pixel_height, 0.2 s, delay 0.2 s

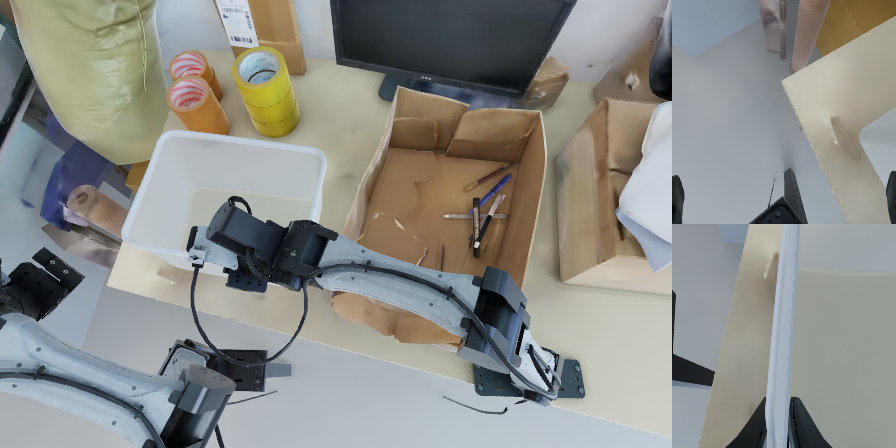R -235 667 181, -66 74 12, 12 -5 99, 10. L -485 560 106, -40 86 32, 62 0 78, 98. Camera 852, -7 93 35, 100 7 0

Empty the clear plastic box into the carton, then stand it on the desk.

R233265158506500499490 L039297292500500500501
